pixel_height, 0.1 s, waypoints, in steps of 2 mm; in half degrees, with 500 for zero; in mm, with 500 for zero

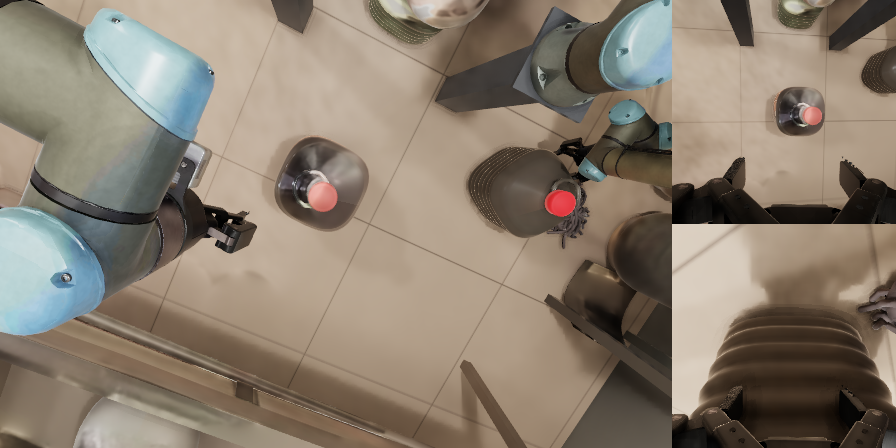R 816 1372 -125, -48 80 -35, 58 0 -81, 87. L -140 543 -96, 10 99 -5, 90 -12 -42, 87. Camera 1531, 4 97 -22, 100 -5 0

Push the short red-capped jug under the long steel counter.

R557168080501499500501 L211204494500501500500
